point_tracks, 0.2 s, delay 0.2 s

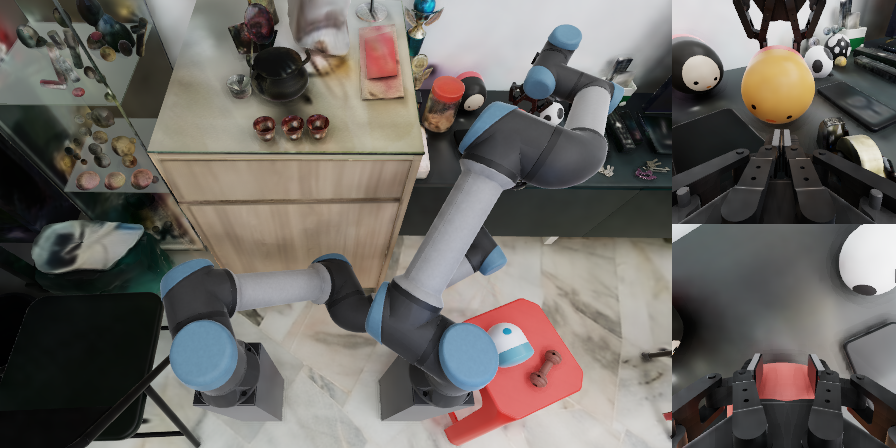R 611 -374 1251, 6 38 92, 86 45 -24, 41. L 501 -208 1173, 49 -48 73, 84 48 -25, 1. Camera 1104, 2 -51 -86
0: (538.0, 83.8, 1.141)
1: (513.1, 106.7, 1.259)
2: (531.4, 113.7, 1.244)
10: (491.2, 171.1, 1.086)
11: (502.1, 157.8, 1.170)
12: (495.5, 154.8, 1.176)

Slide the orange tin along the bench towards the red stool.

0: (536.9, 87.5, 1.133)
1: (511.7, 110.9, 1.250)
2: (530.1, 118.0, 1.235)
10: (492.6, 167.7, 1.094)
11: (502.4, 156.4, 1.182)
12: (496.2, 153.7, 1.187)
